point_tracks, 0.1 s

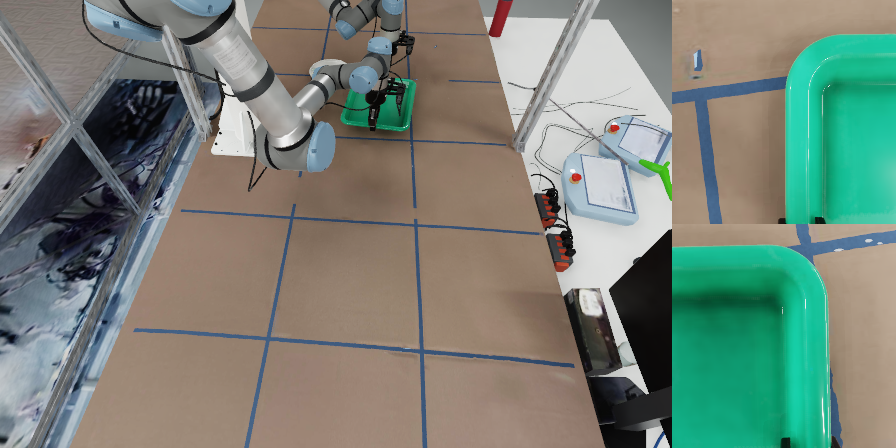R 140 -370 1424, 1 59 81, -22 79 -57, 26. L 209 -615 1595, 2 58 81, -22 80 -57, 22. Camera 982, -2 -59 -81
0: (375.6, 98.3, 1.327)
1: (374.4, 121.8, 1.437)
2: (372.3, 129.7, 1.410)
10: (388.0, 50.7, 1.497)
11: (384.8, 80.8, 1.583)
12: (386.3, 75.1, 1.607)

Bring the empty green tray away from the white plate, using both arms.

0: (373.4, 102.5, 1.313)
1: (371.6, 128.2, 1.416)
2: (370.8, 131.7, 1.404)
10: (384.9, 53.6, 1.484)
11: (382.3, 82.3, 1.576)
12: (382.9, 79.4, 1.588)
